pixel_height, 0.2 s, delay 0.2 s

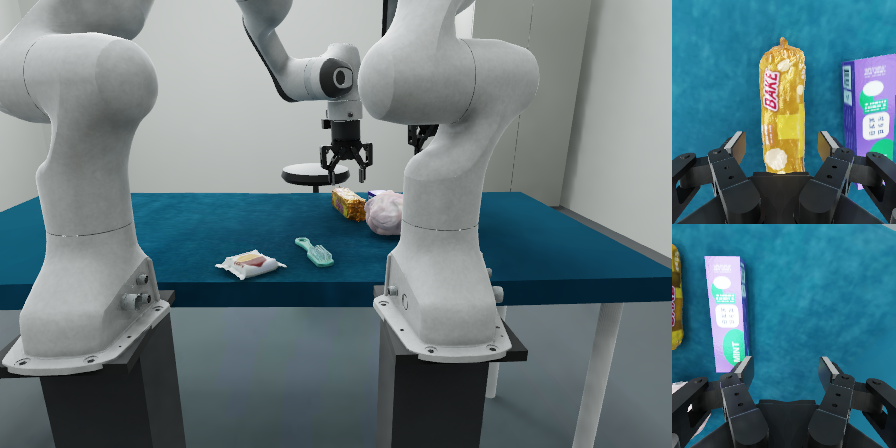R 252 187 1200, -1 100 1, 92 0 40, 62. L 30 245 1169, 4 100 -2, 97 -3 26, 70. Camera 339, 0 30 95, 100 0 0

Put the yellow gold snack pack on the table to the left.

R431155157499500500500 L347177098502497504501
